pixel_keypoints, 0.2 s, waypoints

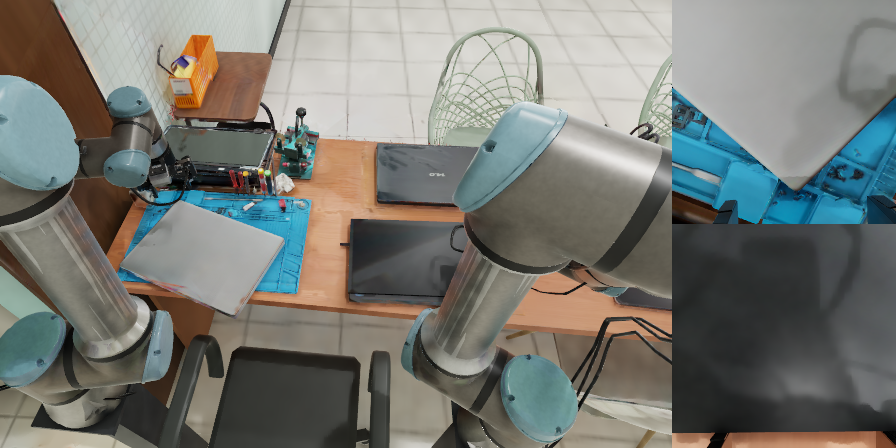R 366 115 1020, -5 62 78, 4 -78 62, 87. L -423 -88 1102, -5 49 87, -94 28 -21, 80. Camera 887, 0 -62 -79

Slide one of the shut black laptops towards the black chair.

R667525497653600495645540499 L324407501321456502356443501
